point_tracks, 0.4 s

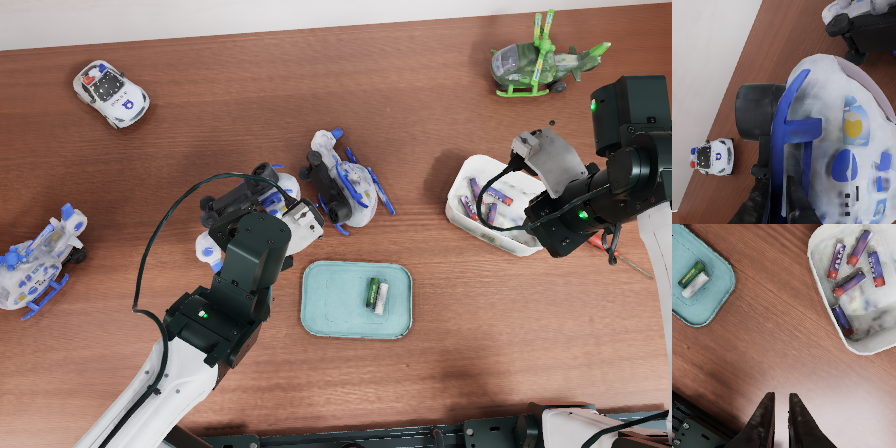R 244 0 684, -21 19 96, 81 -52 28, 6. L -110 -21 766, -4 -61 79, 48 68 55, 6. Camera 900, 0 -32 -95
0: (599.0, 201.6, 0.569)
1: (526.6, 229.3, 0.680)
2: (541.5, 218.4, 0.687)
10: (249.6, 266.8, 0.671)
11: (261.7, 215.1, 0.773)
12: (251.2, 201.8, 0.759)

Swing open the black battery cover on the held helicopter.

0: (598.9, 201.6, 0.569)
1: (526.7, 229.2, 0.680)
2: (541.5, 218.4, 0.687)
10: (277.9, 308.5, 0.664)
11: (295.7, 234.1, 0.745)
12: (290.7, 224.9, 0.731)
